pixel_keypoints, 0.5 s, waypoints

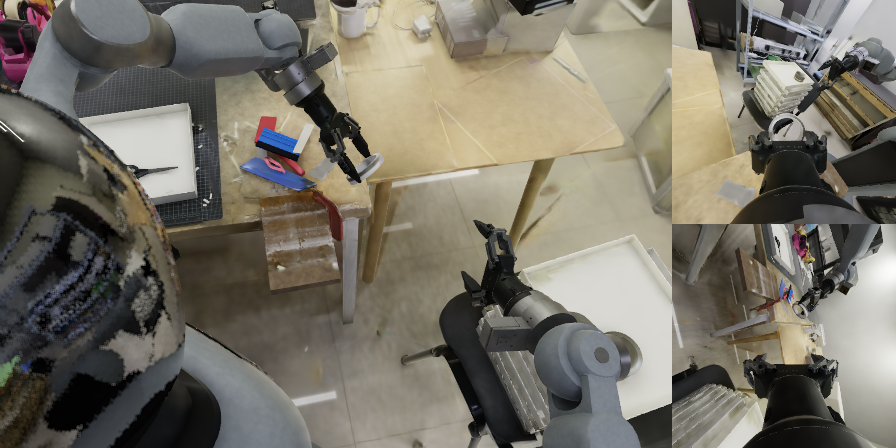R 229 40 902, -25 -47 85, 9 -88 -46, 101. L 58 -107 1026, 59 75 31, -31 56 -77, 82. Camera 950, 0 -52 -86

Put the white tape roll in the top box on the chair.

R632580532585548518612466502 L500369487539446473550427446
